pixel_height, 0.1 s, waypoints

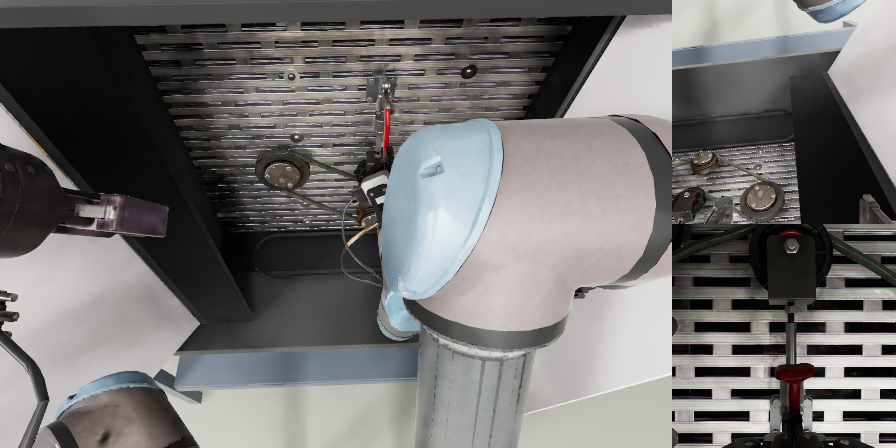R 97 479 490, -4 -2 100, -100 0 -4, 0. L -222 297 209, 3 88 48, -100 -1 8, 88. Camera 939, 0 82 57, 100 0 0

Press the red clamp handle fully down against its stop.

R387155447498500500501
